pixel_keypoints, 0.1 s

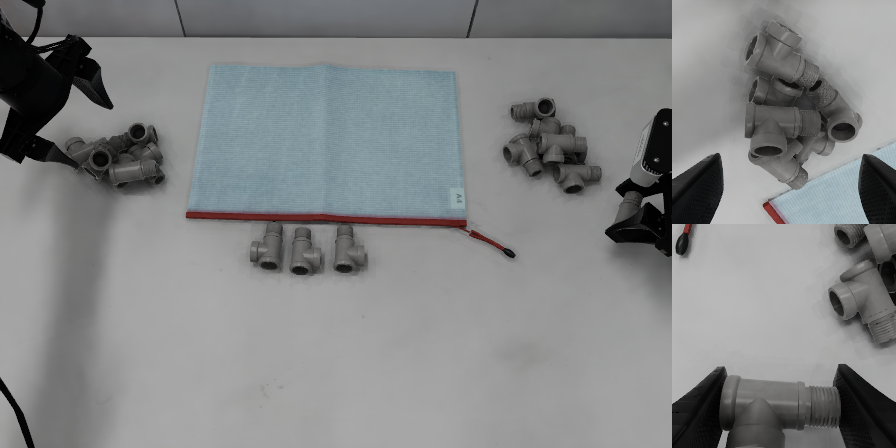R 327 -14 735, -44 27 86, 41 -79 45, 54. L -288 -107 737, 22 35 91, 42 -88 23, 72. Camera 703, 0 -46 -89

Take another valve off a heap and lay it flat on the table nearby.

R878429490787495505793460479 L171267498264305499219411498
